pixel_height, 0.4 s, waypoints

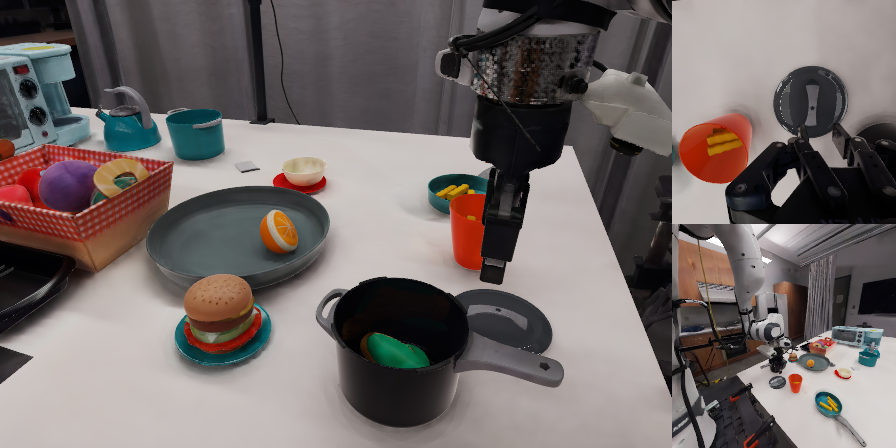R 154 259 366, 1 100 0, -37 0 -93, 34. Camera 339, -1 50 87, 100 2 0

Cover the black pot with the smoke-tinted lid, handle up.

R500307024501503500501
